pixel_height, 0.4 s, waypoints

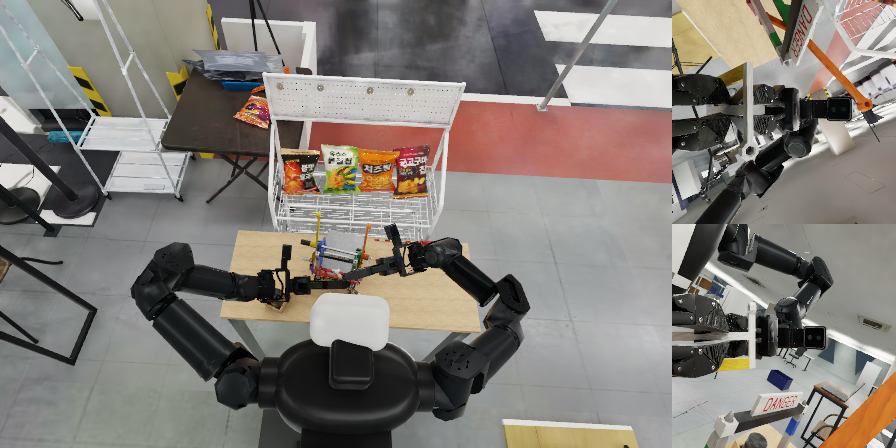R 59 1103 471, -95 -2 -31, -15 89 42, 10. L 61 1112 454, 99 14 9, 16 -90 -41, 10. Camera 1408, 2 85 52, 100 -3 0

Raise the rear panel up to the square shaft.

R346278304501500499515 L346284296500500499490
